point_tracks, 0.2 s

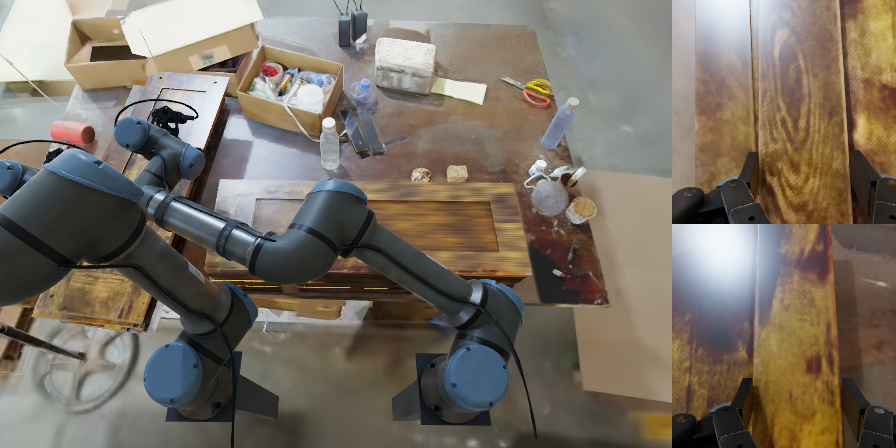R -435 -205 1221, 7 -1 100, 99 13 -7, 62. L -672 -71 1159, 7 8 99, 99 12 -8, 62. Camera 1174, -2 -46 -89
0: (170.5, 148.1, 1.101)
1: (176.5, 153.5, 1.224)
2: (202.9, 156.7, 1.218)
10: (67.1, 191.9, 1.040)
11: (111.5, 200.4, 1.156)
12: (84.2, 197.1, 1.163)

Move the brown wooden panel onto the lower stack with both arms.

0: (170.5, 149.6, 1.108)
1: (182.7, 155.5, 1.229)
2: (196.3, 157.2, 1.226)
10: (67.4, 193.3, 1.046)
11: (104.7, 200.7, 1.164)
12: (91.0, 199.0, 1.167)
